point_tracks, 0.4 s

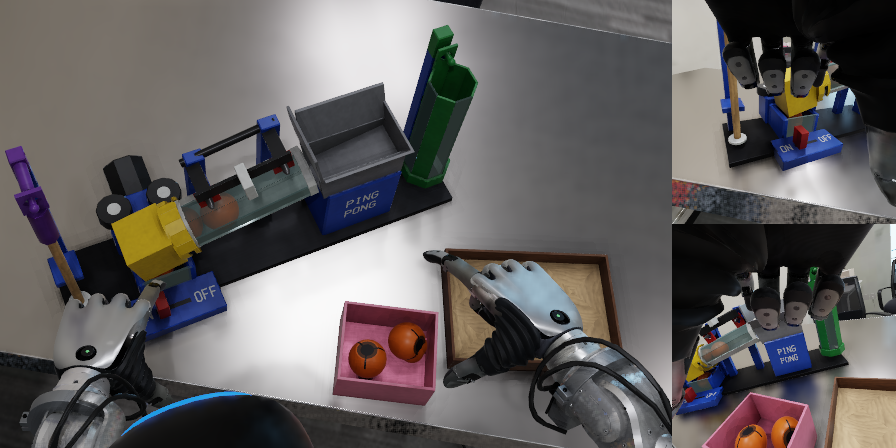R 105 88 761, -77 32 55, 17 93 -31, 86, tips -5 -48 138, -8 -165 129, 15 -88 86, 26 -93 78, 38 -100 70. L -176 118 792, 30 33 90, -11 -92 37, 86, tips -8 52 129, -10 167 124, 11 95 81, 26 99 78, 41 103 69. Camera 865, 9 -46 -89
0: (576.4, 284.2, 0.695)
1: (440.3, 266.3, 0.777)
2: (465.4, 380.6, 0.745)
3: (-0.005, -0.048, 0.138)
4: (-0.008, -0.165, 0.129)
5: (0.015, -0.088, 0.086)
6: (0.026, -0.093, 0.078)
7: (0.038, -0.100, 0.070)
10: (72.8, 321.3, 0.684)
11: (146.2, 295.8, 0.812)
12: (149.0, 406.7, 0.772)
13: (-0.008, 0.052, 0.129)
14: (-0.010, 0.167, 0.124)
15: (0.011, 0.095, 0.081)
16: (0.026, 0.099, 0.078)
17: (0.041, 0.103, 0.069)

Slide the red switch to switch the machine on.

done
